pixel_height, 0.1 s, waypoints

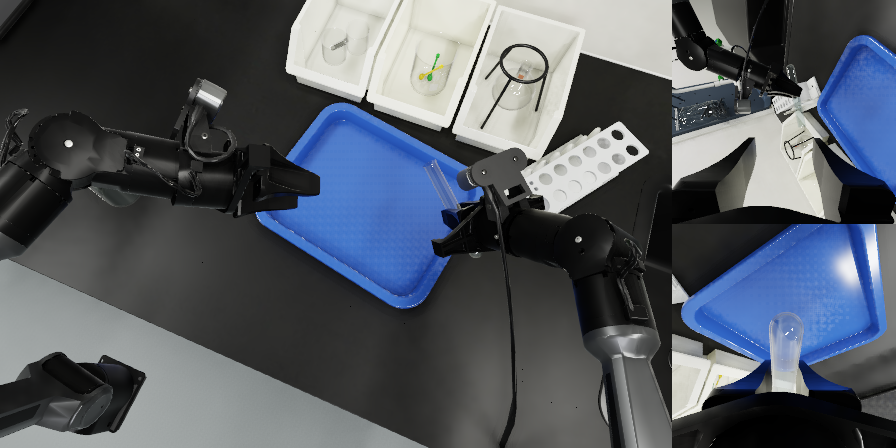R 161 604 239, -38 78 49, -88 -16 -44, 20. L -48 468 214, 88 45 12, -46 88 11, 52. Camera 766, -1 94 35, 100 1 0

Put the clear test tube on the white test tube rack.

R486199162496526495488 L289191291498496502501
